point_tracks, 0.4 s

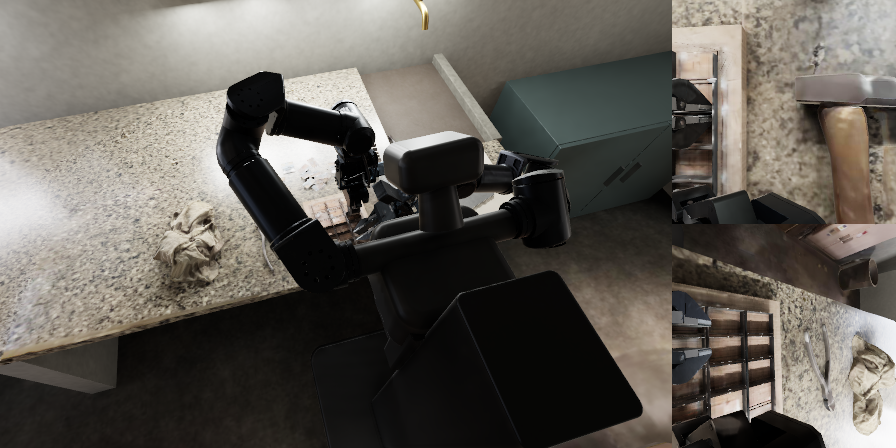R 72 29 1005, -74 53 41, -29 -80 52, 19. L 49 -41 1053, 0 52 85, 29 82 -50, 4. Camera 904, 0 -53 -85
0: (396.6, 210.9, 0.956)
1: (364.0, 240.2, 0.995)
2: (359.5, 228.7, 1.015)
10: (354.8, 184.8, 0.950)
11: (354.1, 213.4, 1.047)
12: (351.4, 206.8, 1.059)

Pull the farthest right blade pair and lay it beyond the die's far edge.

0: (398.0, 213.1, 0.967)
1: (366.9, 242.5, 1.009)
2: (362.6, 231.5, 1.030)
10: (354.8, 182.8, 0.942)
11: (353.6, 211.1, 1.040)
12: (351.4, 205.6, 1.050)
